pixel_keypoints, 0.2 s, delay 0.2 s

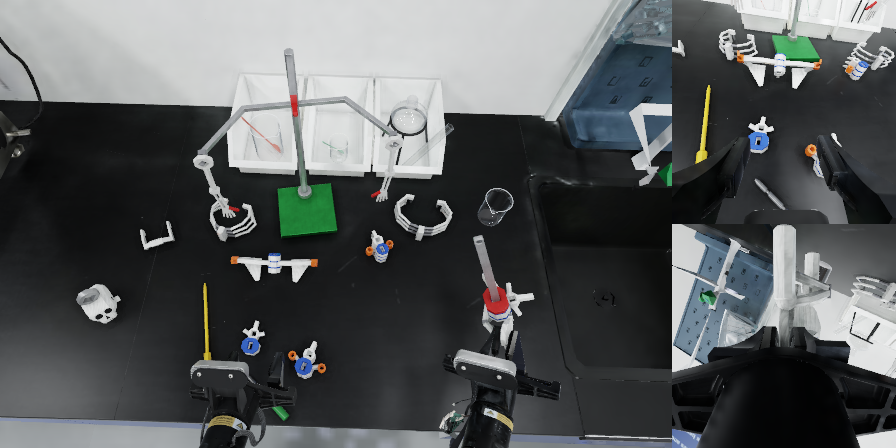R 266 178 686, 42 -69 59, -85 -7 52, 8. L -132 225 720, 13 -46 88, 99 1 -15, 57. Camera 839, 0 -47 -88

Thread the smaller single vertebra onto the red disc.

R653776500675671503662667497 L394800540435716547393712536
